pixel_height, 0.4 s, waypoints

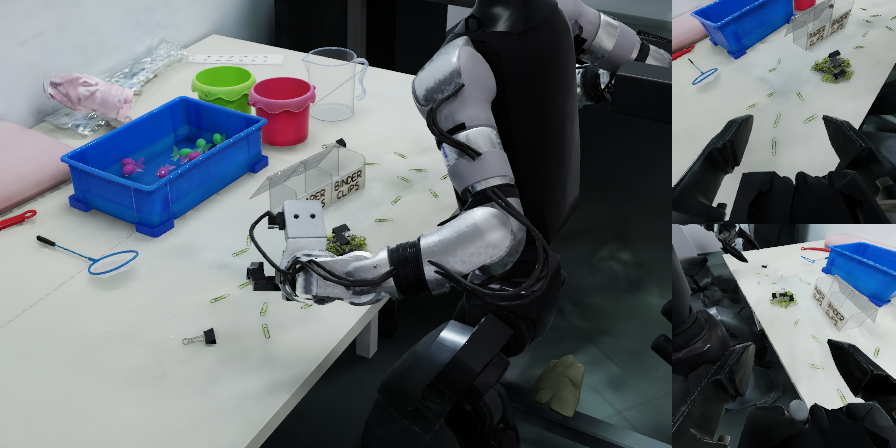R 200 655 1295, -76 44 -49, -55 -1 84, 80. L -64 680 990, -26 52 81, 97 16 20, 80. Camera 759, 0 52 85, 100 0 0

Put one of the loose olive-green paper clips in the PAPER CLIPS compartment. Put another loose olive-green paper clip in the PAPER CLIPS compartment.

R426151094522481478457 L267277059469514489456
